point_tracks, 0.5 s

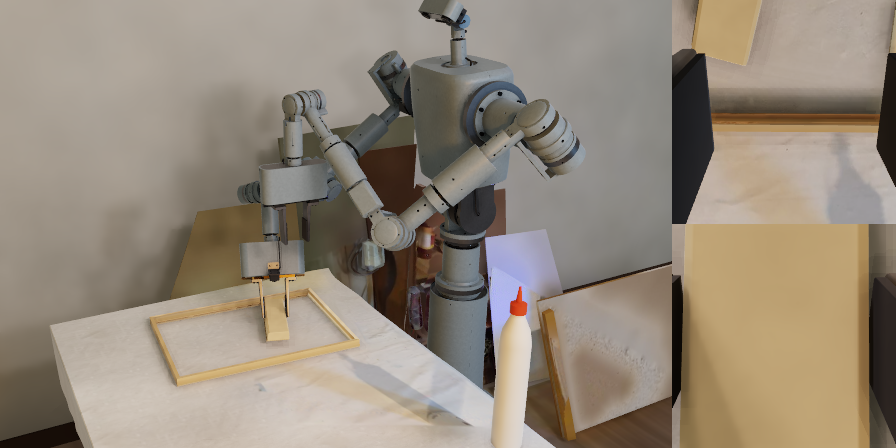R -149 218 1837, 7 99 -12, -99 5 -15, 51. L -95 29 1736, 0 94 34, 91 -14 38, 46. Camera 875, 0 -94 -34
0: (272.6, 263.8, 1.852)
1: (289.6, 311.6, 1.842)
2: (260.9, 313.4, 1.832)
10: (294.0, 186.9, 1.696)
11: (308.2, 234.3, 1.749)
12: (281.7, 238.4, 1.724)

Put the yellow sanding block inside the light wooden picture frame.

0: (267.7, 271.0, 1.853)
1: (277.6, 319.2, 1.841)
2: (262.9, 320.2, 1.836)
10: (294.0, 186.9, 1.696)
11: (308.0, 234.3, 1.749)
12: (281.9, 238.4, 1.724)
